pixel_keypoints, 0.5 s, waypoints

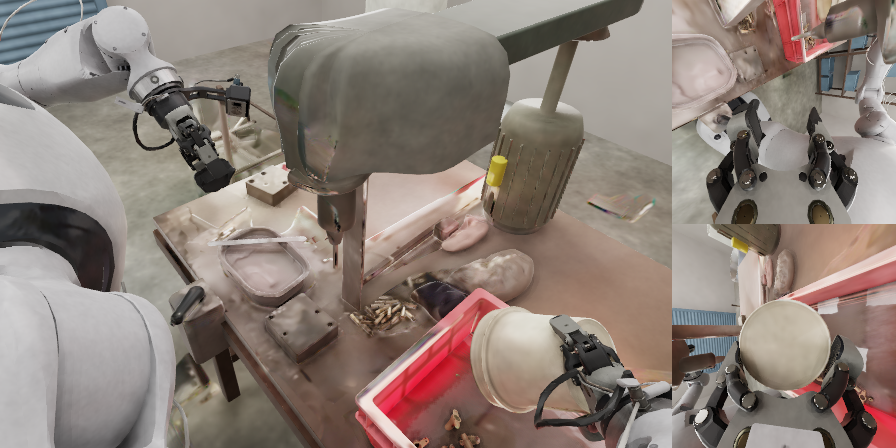R 277 161 522, 11 -12 99, 42 91 6, 112. L -178 -72 695, 58 81 1, 25 -16 -96, 62. Camera 687, 0 -77 -64

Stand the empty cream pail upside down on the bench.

R791733499711615518765755483 L340336500385419497385441503
